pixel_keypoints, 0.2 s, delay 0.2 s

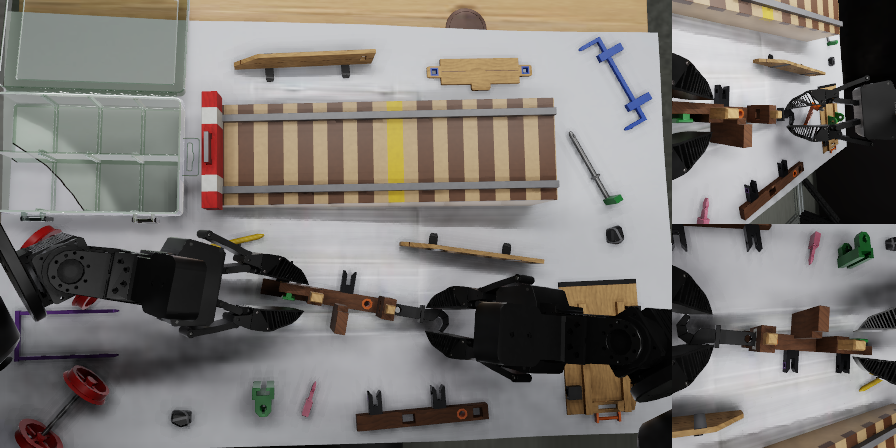R 120 110 667, -59 7 81, 7 -99 13, 25. L -49 77 640, 81 18 56, -17 98 -8, 28. Camera 699, 9 -7 -99

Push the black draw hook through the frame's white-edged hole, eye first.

R694658499603657503603630497 L351586500452641500459571500
